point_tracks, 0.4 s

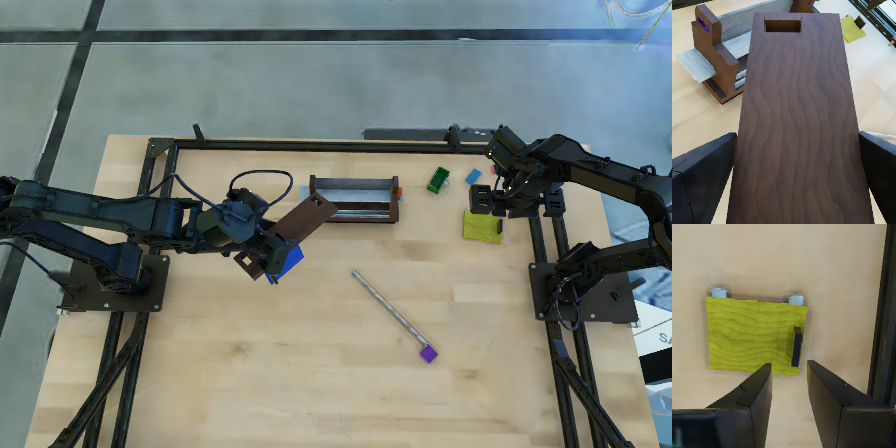R 372 -17 1052, 2 40 91, 100 4 -4, 20. L -105 22 922, 68 0 73, 64 48 -60, 70. Camera 1023, 0 -42 -91
0: (524.0, 190.7, 0.942)
1: (496.0, 215.9, 1.052)
2: (514.6, 216.6, 1.051)
10: (228.5, 236.9, 0.834)
11: (295.1, 247.5, 0.895)
12: (268.4, 224.3, 0.949)

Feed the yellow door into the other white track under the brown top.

0: (519.5, 200.6, 0.978)
1: (492.5, 223.2, 1.089)
2: (511.0, 225.1, 1.086)
10: (228.5, 236.8, 0.834)
11: (293.0, 245.5, 0.899)
12: (270.4, 225.9, 0.944)
